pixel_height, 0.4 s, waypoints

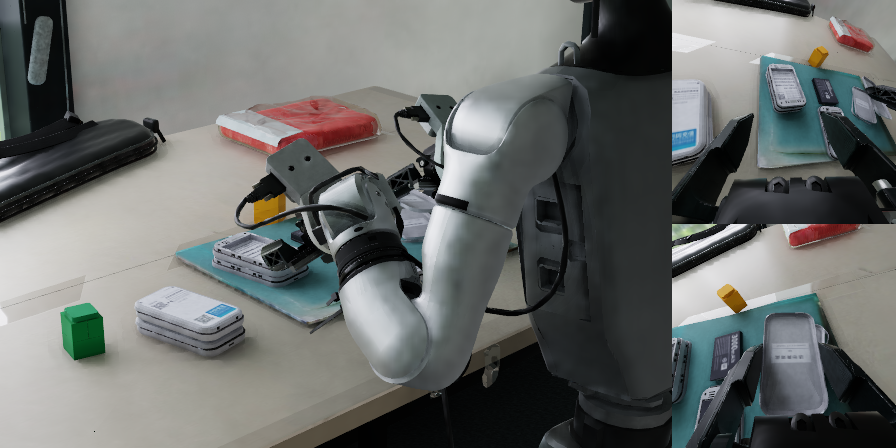R 87 498 1364, -54 57 62, 82 19 54, 59. L -37 474 1156, -41 50 77, 75 -29 59, 74. Camera 550, 0 37 93, 100 0 0

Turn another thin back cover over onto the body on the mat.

R401173083474489548489 L328205100540508462501
